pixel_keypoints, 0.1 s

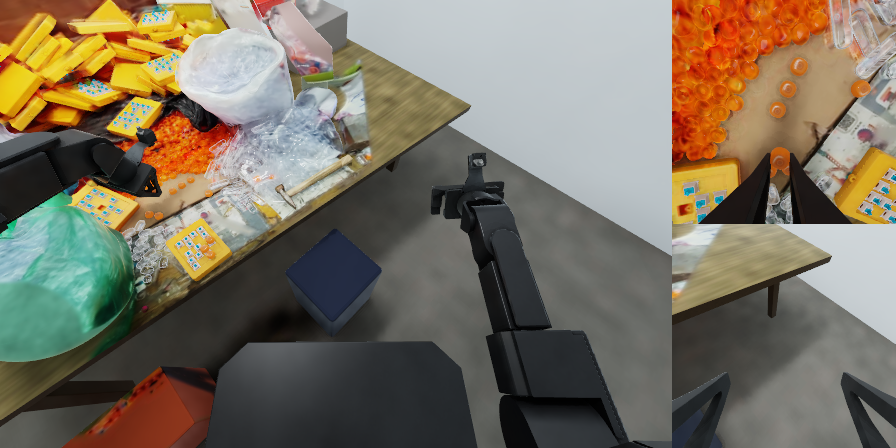R 287 -82 642, 7 -46 89, 99 -6 -11, 99. L -429 -77 639, 5 31 95, 95 29 -14, 16. Base. Camera 584, 2 -49 -87

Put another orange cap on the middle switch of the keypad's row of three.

R640479500 L280422474329463478319458478 B500500500
